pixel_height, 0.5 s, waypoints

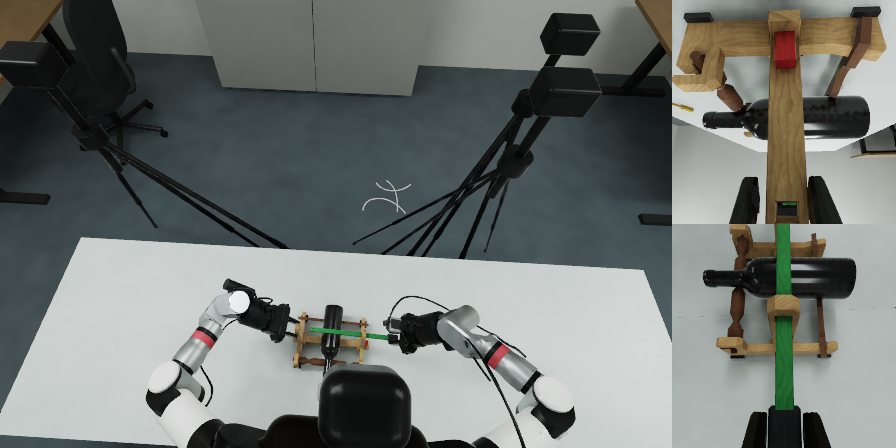R 199 1204 264, -69 72 8, 11 0 99, 23. L -127 1228 298, 58 82 -6, 10 0 99, 28. Camera 1395, 1 87 50, 100 -1 0

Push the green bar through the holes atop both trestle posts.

R384336192500499501477 L295328168500500500473
